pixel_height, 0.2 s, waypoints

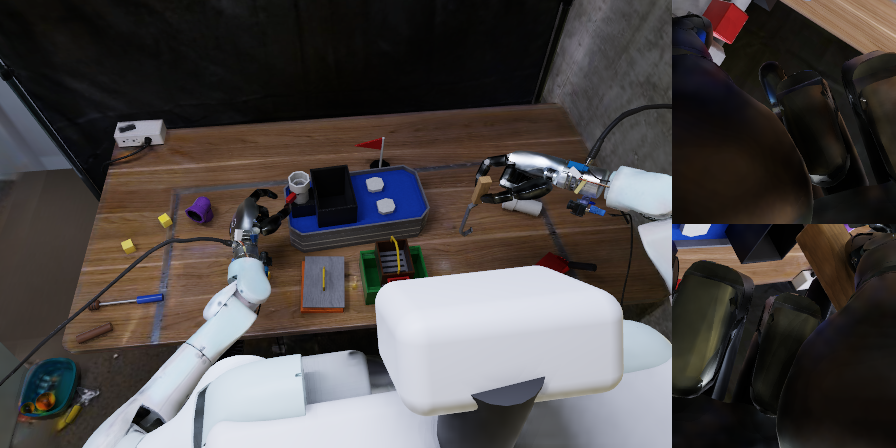R 284 703 586, -90 40 -17, 17 -4 -98, 15, tips 38 -145 240, 38 -168 240, 32 -137 143, 51 -142 133, 63 -144 118. L -134 880 704, 62 44 66, -76 10 64, 34, tips -42 144 235, -43 188 235, -17 148 143, 1 155 132, 19 160 122. Camera 1039, 0 81 59, 100 0 0

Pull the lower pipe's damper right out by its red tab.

R481192336499501499485t500500500 L285201154500500500499
